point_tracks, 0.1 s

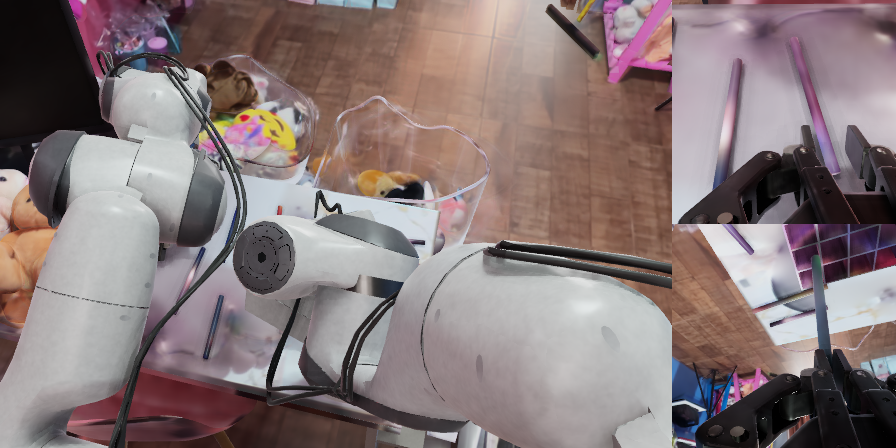R 13 49 906, 24 5 97, -86 -44 24, 9. L -346 55 1154, -19 98 2, -97 -19 15, 29. Camera 969, 0 -62 -79
0: (324.2, 257.1, 0.790)
1: (353.4, 261.5, 0.903)
2: (336.5, 252.5, 0.910)
10: (165.2, 190.8, 1.152)
11: (141.4, 250.5, 1.158)
12: (165.4, 255.7, 1.150)

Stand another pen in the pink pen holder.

0: (327.2, 261.2, 0.777)
1: (354.9, 257.8, 0.891)
2: (342.8, 251.6, 0.895)
10: (166.0, 190.7, 1.151)
11: (142.0, 250.4, 1.156)
12: (165.9, 255.7, 1.149)
